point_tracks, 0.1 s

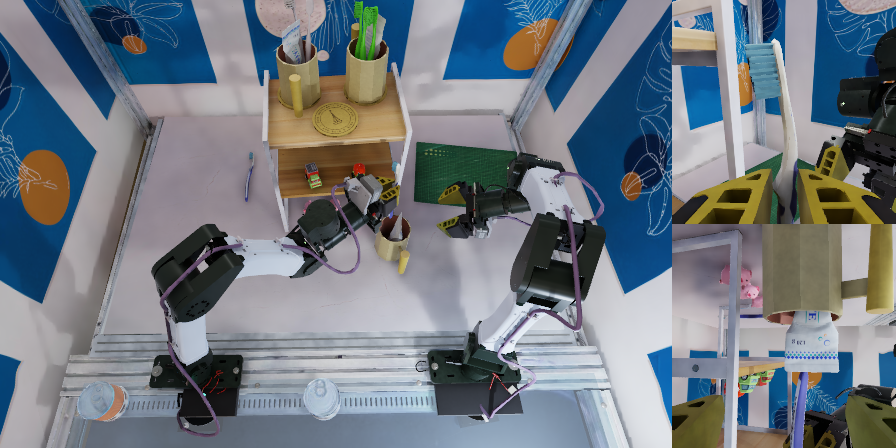R 249 -27 918, -82 15 55, -17 85 -49, 62. L 119 -77 838, 80 -58 13, 58 70 -42, 11. Camera 960, -1 -50 -87
0: (498.8, 202.7, 0.852)
1: (444.9, 197.7, 0.938)
2: (443.6, 227.5, 0.898)
10: (346.9, 220.5, 0.822)
11: (397.2, 192.2, 0.832)
12: (387.8, 182.5, 0.845)

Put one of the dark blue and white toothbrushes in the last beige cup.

0: (498.8, 202.7, 0.852)
1: (444.9, 197.8, 0.938)
2: (443.6, 227.4, 0.898)
10: (346.7, 231.4, 0.867)
11: (392.6, 203.4, 0.882)
12: (386.9, 197.2, 0.891)
